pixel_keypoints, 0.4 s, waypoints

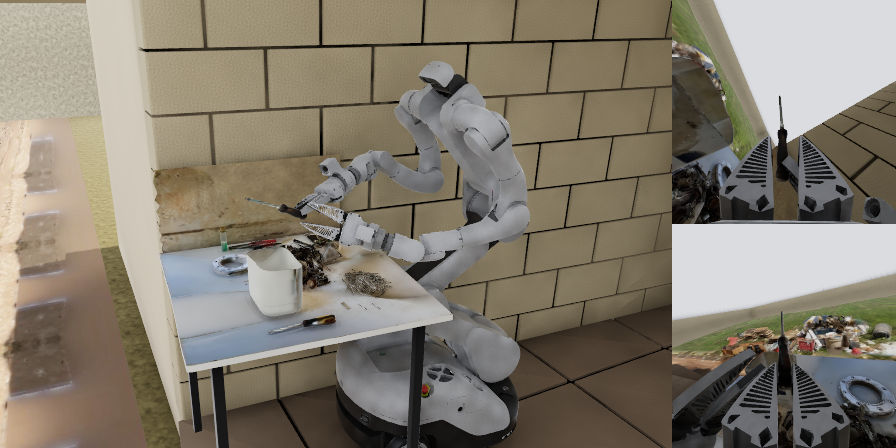R -111 -43 1851, -63 47 -62, -72 -5 70, 25. L -84 -27 1790, -94 -33 -5, 33 -94 5, 50. Camera 827, 0 -94 -34

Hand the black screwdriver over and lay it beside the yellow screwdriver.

R489454499467478504463477494 L509506500476469500468505500
